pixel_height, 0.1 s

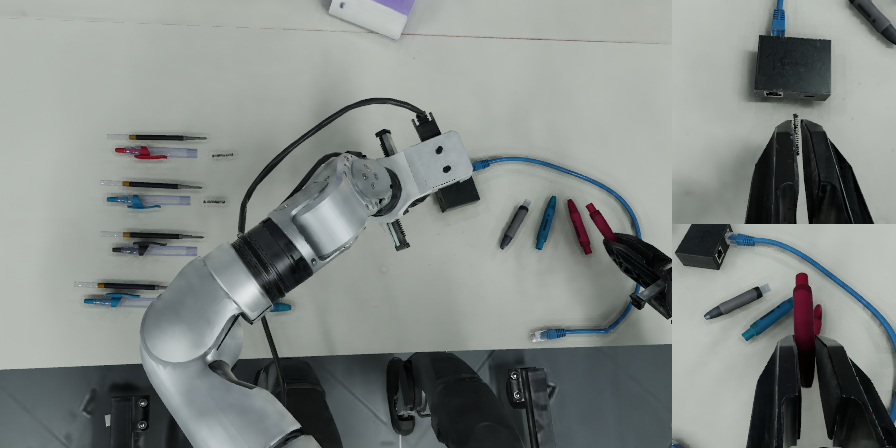R 407 633 121, -44 57 69, 86 6 50, 10. L 187 651 180, 62 75 23, 36 -1 -93, 3. Camera 701, 14 97 21, 99 -14 0

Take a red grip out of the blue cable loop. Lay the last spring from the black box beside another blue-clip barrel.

R580244070488469508490 L380212053502511498497
